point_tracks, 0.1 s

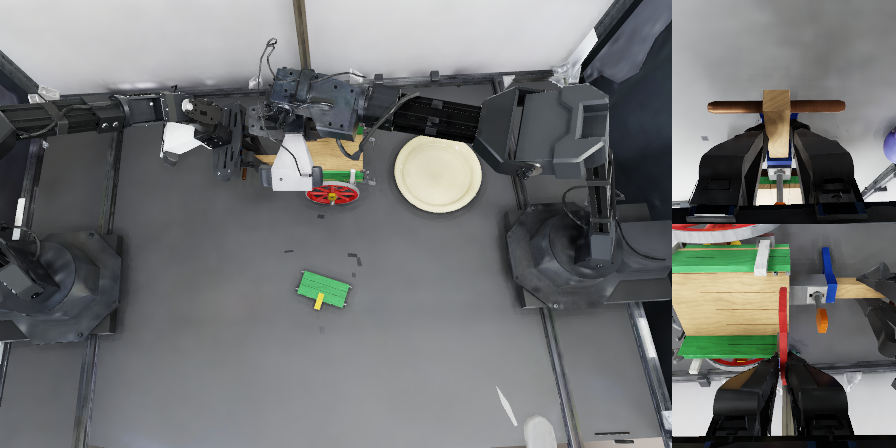R -60 -159 744, 1 6 100, -100 0 1, 4. L -149 -128 837, 47 28 84, 1 -95 31, 15. Camera 810, -1 -31 -95
0: (295.0, 112.0, 0.624)
1: (308.9, 134.1, 0.744)
2: (295.2, 134.0, 0.744)
10: (218.6, 132.0, 0.736)
11: (261.6, 151.7, 0.842)
12: (260.5, 167.9, 0.831)

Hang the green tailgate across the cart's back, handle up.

0: (295.6, 115.7, 0.633)
1: (308.7, 137.4, 0.753)
2: (297.6, 137.4, 0.753)
10: (218.6, 132.0, 0.736)
11: (261.4, 155.1, 0.840)
12: (260.8, 164.2, 0.834)
